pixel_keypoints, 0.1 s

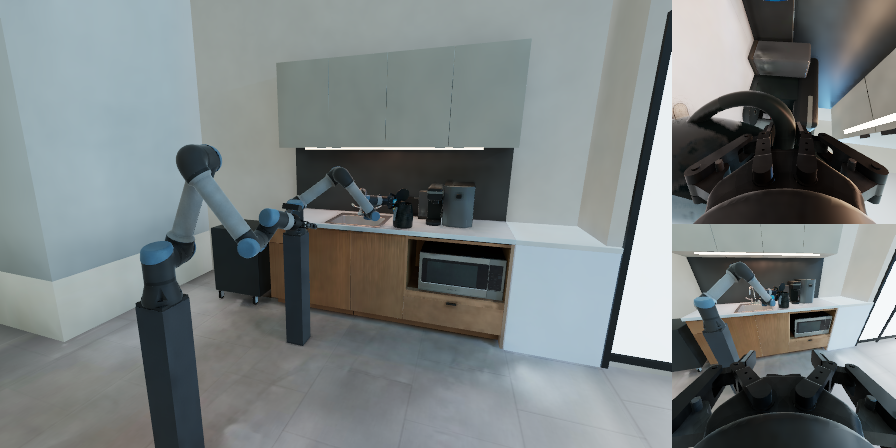R -134 7 1613, 50 12 86, 85 13 -51, 85. L 507 -182 2754, 96 3 27, 6 -99 -10, 32. Camera 611, 0 -98 -22

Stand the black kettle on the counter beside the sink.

R457497500462500502482504498 L548467501562466502562469501
